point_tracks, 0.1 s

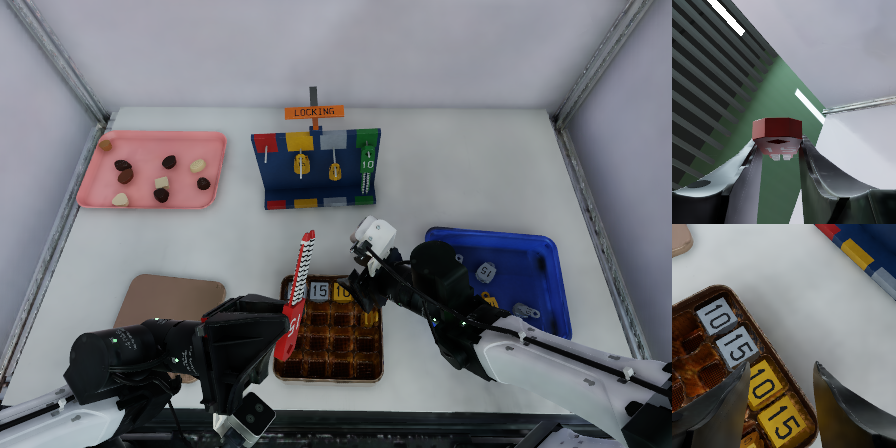R 25 76 670, -75 -31 58, 58 -73 36, 41. L -48 99 383, 92 -4 -39, 37 -20 91, 26. Camera 737, 0 -49 -87
0: (411.8, 298.5, 0.601)
1: (340.5, 282.9, 0.659)
2: (360.8, 255.2, 0.681)
10: (191.1, 318.4, 0.429)
11: (297.9, 315.5, 0.404)
12: (275.1, 336.0, 0.362)

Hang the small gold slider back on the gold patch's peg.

0: (394.7, 282.1, 0.603)
1: (334.8, 246.4, 0.668)
2: (362.7, 227.3, 0.684)
10: (191.1, 318.5, 0.429)
11: (292.0, 321.1, 0.392)
12: (282.0, 330.1, 0.374)
